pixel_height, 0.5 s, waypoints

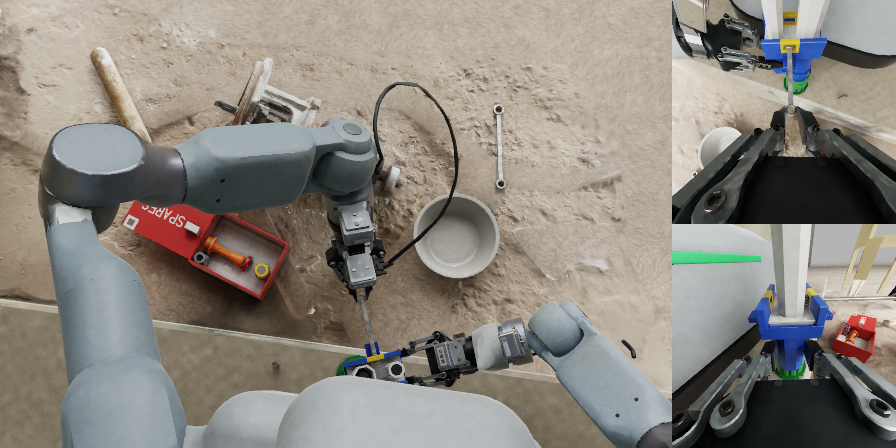R 82 1329 28, -93 30 -20, -22 -2 98, 34. L 41 1272 149, 11 82 -56, -98 -1 -21, 15. Camera 1551, 0 98 21, 100 0 0

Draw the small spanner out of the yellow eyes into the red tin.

R385372222500500500466 L360288279500500500485
